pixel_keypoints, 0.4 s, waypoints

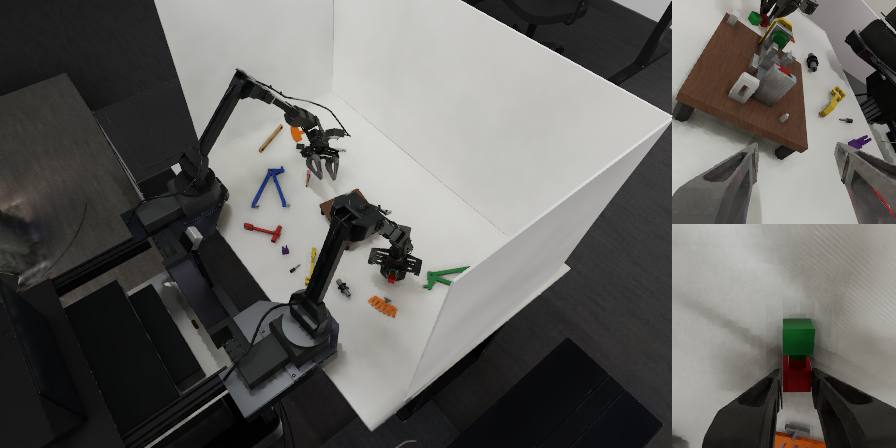R 168 161 1372, 0 59 81, 96 22 -16, 19. L -30 -156 1511, 28 92 -27, -72 1 -69, 55. Camera 1231, 0 -58 -81

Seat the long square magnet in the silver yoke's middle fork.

R561537474553569475560571478 L481383500482429498500431502
